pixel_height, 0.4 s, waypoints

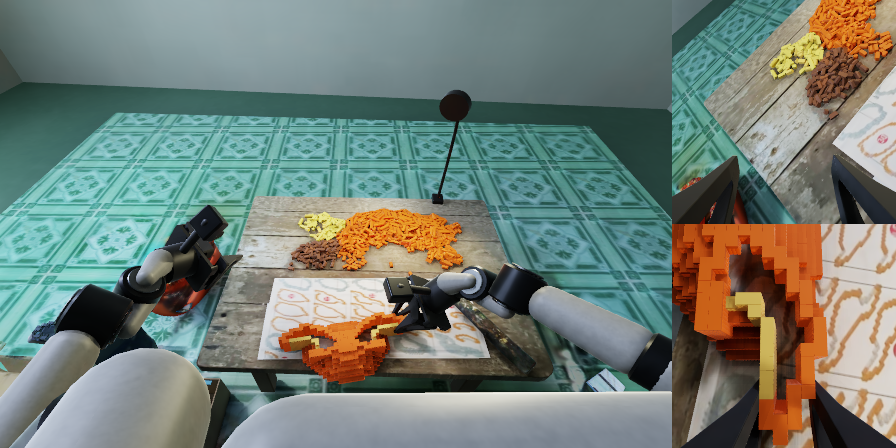R 116 614 324, -60 80 -8, -15 -1 99, 27. L -212 476 410, 46 51 72, 65 36 -67, 58. Base. Camera 641, -1 71 70, 100 1 0

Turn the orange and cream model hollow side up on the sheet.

R397319047500500500480 L227247165500500500501 B500500500
